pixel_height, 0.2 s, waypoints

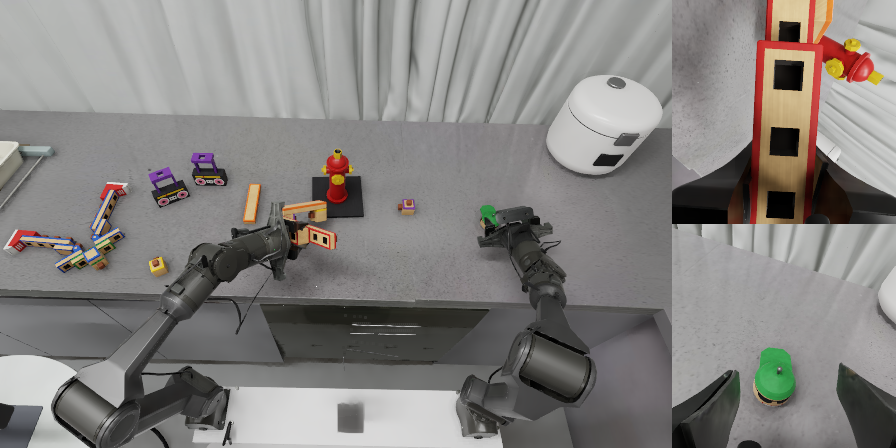R 410 774 530, 2 41 91, 96 -26 9, 72. L -69 691 436, 57 55 61, 0 -74 67, 31. Camera 870, 0 83 55, 100 0 0

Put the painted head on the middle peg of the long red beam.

R503228068496507519501 L302233178500500500469
